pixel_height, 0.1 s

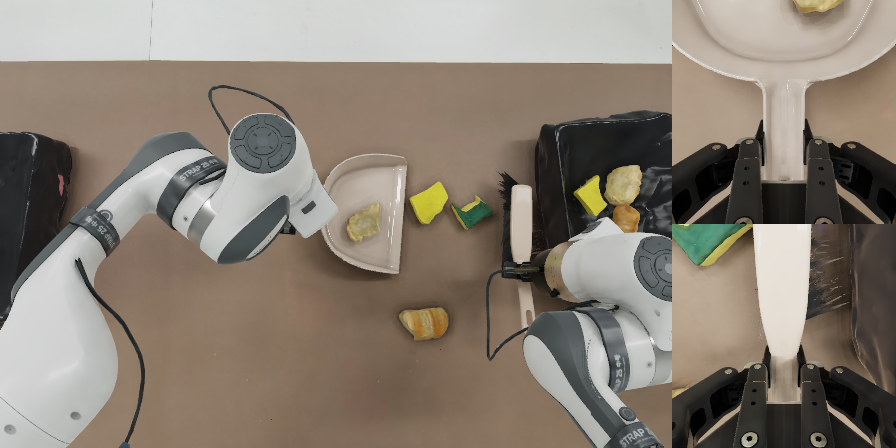R 366 787 6, 1 100 1, 100 -1 -8, 24. L -47 783 133, 4 100 -2, -9 -1 -100, 30. Camera 856, 3 99 12, 100 -3 0

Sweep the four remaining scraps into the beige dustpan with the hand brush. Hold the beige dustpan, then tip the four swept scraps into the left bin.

R506269051499501501477 L300201062501500503470
